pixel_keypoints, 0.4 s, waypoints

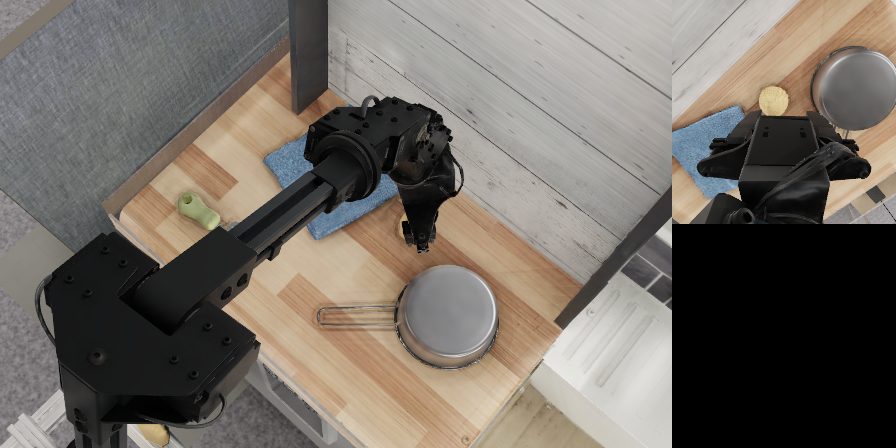R 71 -11 752, 15 38 91, 12 91 -40, 42. Camera 761, 0 -38 -93

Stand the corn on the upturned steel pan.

R597381510577426510592526509
